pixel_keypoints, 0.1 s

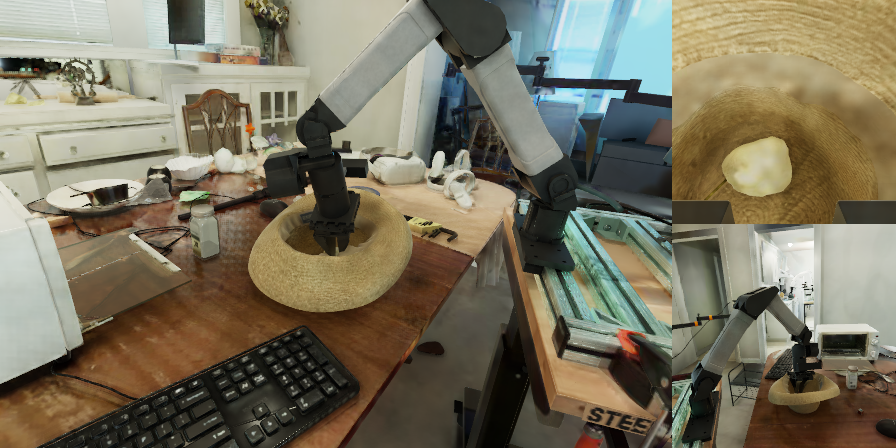R 2 63 690, 17 67 72, 96 6 -28, 13. Camera 389, 5 -91 -41

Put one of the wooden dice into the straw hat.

R483482508489550501498551506
